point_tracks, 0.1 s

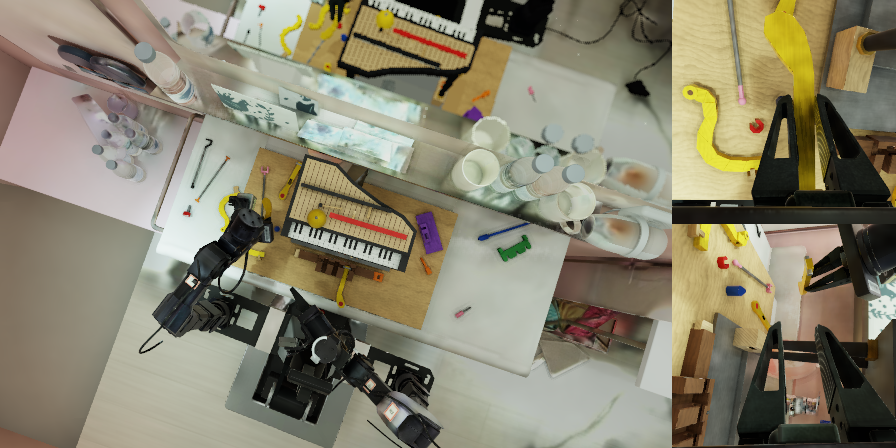R -106 174 1061, -59 -75 29, -6 -32 -95, 20. L -186 -10 1091, 28 -37 88, 96 10 -26, 13. Camera 1296, 0 -6 -100
0: (321.8, 331.3, 1.026)
1: (295.5, 293.7, 1.080)
2: (293.0, 291.1, 1.042)
10: (242.8, 238.6, 0.985)
11: (270.7, 220.8, 1.086)
12: (259.3, 219.5, 1.095)

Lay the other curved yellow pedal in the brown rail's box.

0: (321.8, 331.3, 1.026)
1: (295.4, 293.7, 1.080)
2: (293.0, 291.2, 1.043)
10: (243.8, 249.7, 0.973)
11: (270.8, 231.0, 1.076)
12: (263.7, 229.3, 1.081)
